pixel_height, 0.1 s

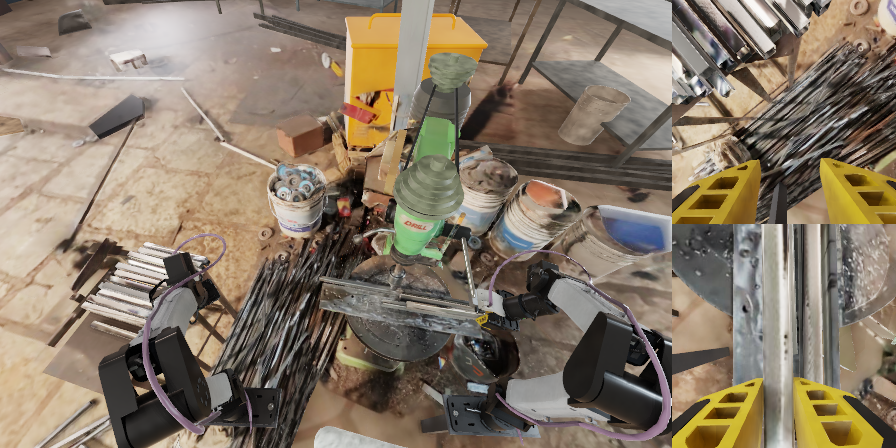R 410 758 281, -44 89 14, 18 -7 98, 18. L -380 758 331, -28 89 37, 80 0 60, 40. Camera 870, 1 78 62, 100 -1 0

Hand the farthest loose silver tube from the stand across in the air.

R478321114491499508482 L170309110502465502501
